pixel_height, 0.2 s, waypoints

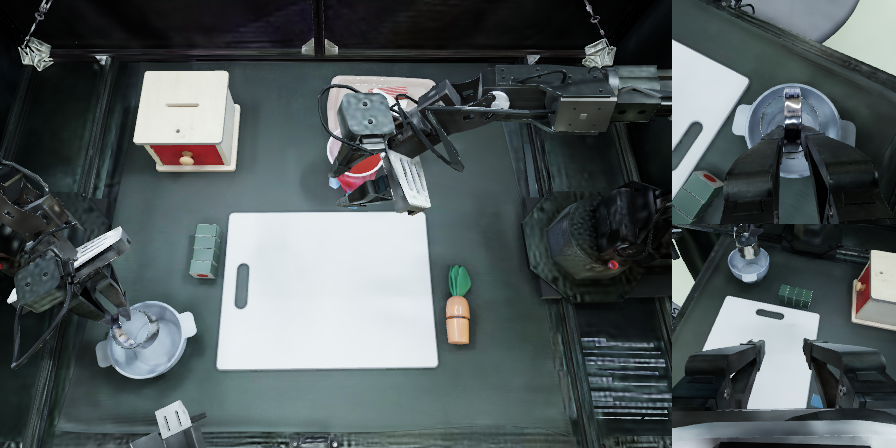R 11 520 250, -71 68 -15, -23 -2 97, 35. L -298 632 100, 41 70 -59, -83 2 -55, 8. Camera 766, 1 93 36, 100 -1 0

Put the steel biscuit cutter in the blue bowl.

R341187247500500500502 L120319125500500503492
